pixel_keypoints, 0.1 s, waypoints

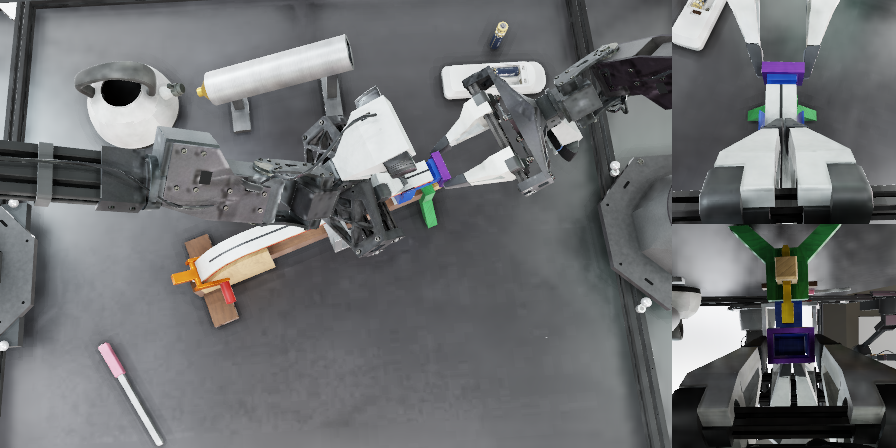R 134 -70 728, -81 46 36, 39 89 -25, 37. L 73 -50 700, 66 -10 75, 41 88 -24, 0. Camera 782, 0 -26 -97

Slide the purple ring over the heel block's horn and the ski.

R698337497604403491611425504 L494444500566446499558424499
